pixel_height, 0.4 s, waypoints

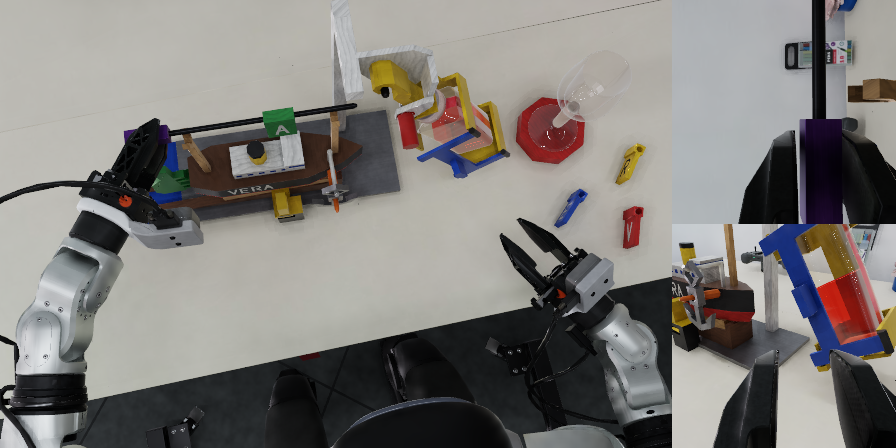R 211 714 129, -68 -1 73, 73 -1 68, 22. L -185 607 213, 38 13 92, 4 99 -16, 16. Camera 844, 0 98 19, 100 0 0

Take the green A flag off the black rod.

R496236129503493505513 L152153234498503496484
